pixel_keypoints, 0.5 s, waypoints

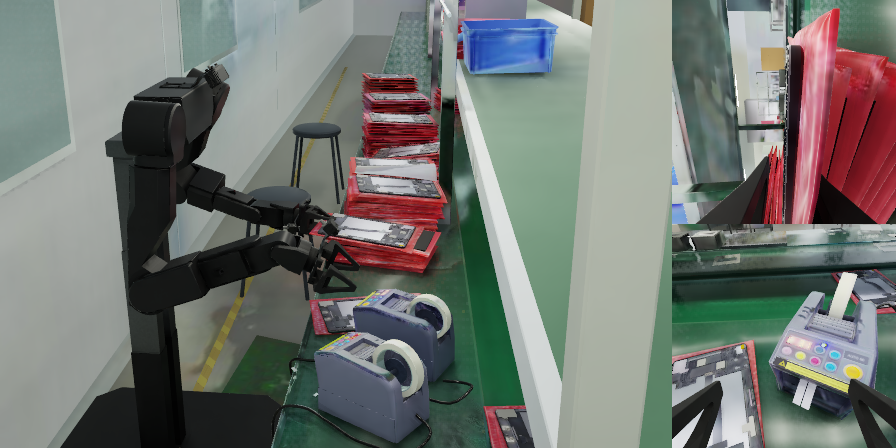R 37 117 1694, 92 38 5, -10 38 -92, 99. L -13 -1 2209, 96 16 -24, -6 93 36, 26. Camera 857, 0 -94 -34

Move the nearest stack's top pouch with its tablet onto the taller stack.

L457491500495505498496495503
